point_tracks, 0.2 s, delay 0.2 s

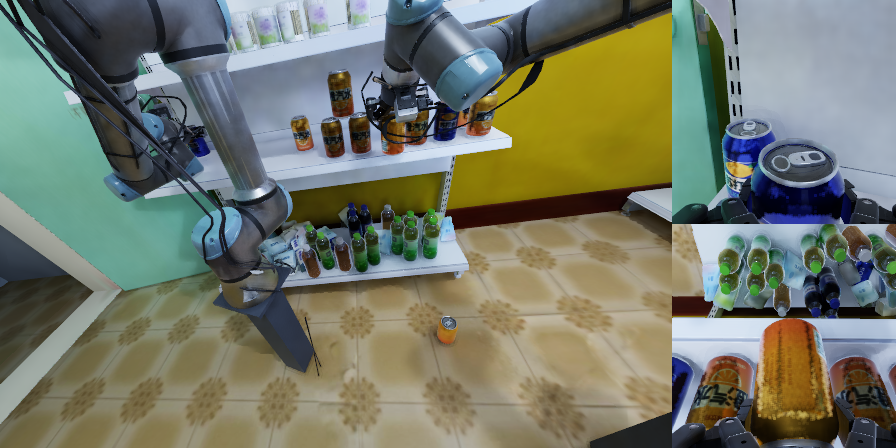R 153 -279 610, 14 12 98, -99 12 13, 67. L -560 -343 884, -18 -28 94, 95 -29 9, 67. Camera 997, -17 -77 -61
0: (398.4, 90.3, 0.492)
1: (408.9, 118.6, 0.604)
2: (376.4, 124.2, 0.615)
10: (179.3, 134.1, 0.771)
11: (205.0, 134.2, 0.888)
12: (182.7, 139.7, 0.880)

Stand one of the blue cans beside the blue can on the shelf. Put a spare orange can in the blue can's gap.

0: (396.8, 89.0, 0.497)
1: (399.9, 118.5, 0.612)
2: (382.7, 121.5, 0.618)
10: (177.6, 133.9, 0.773)
11: (198.4, 135.3, 0.889)
12: (186.7, 138.2, 0.885)
